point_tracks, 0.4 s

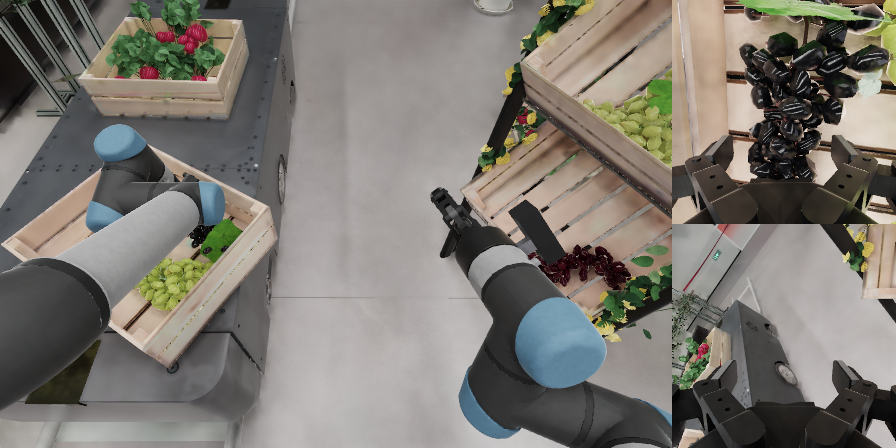R 190 -19 596, -9 -49 87, 65 63 42, 85. L -363 -20 904, 9 43 90, -46 81 -35, 85. Camera 800, 0 -57 -82
0: (484.7, 253.2, 0.492)
1: (435.1, 190.8, 0.574)
2: (468.0, 232.1, 0.619)
10: (165.5, 191.3, 0.796)
11: (177.0, 233.5, 0.886)
12: (202.5, 199.4, 0.922)

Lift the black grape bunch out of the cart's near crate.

0: (483.7, 255.3, 0.493)
1: (434.8, 189.6, 0.569)
2: (466.7, 229.9, 0.618)
10: (172.8, 199.5, 0.824)
11: (183.0, 239.9, 0.913)
12: (207.6, 206.6, 0.950)
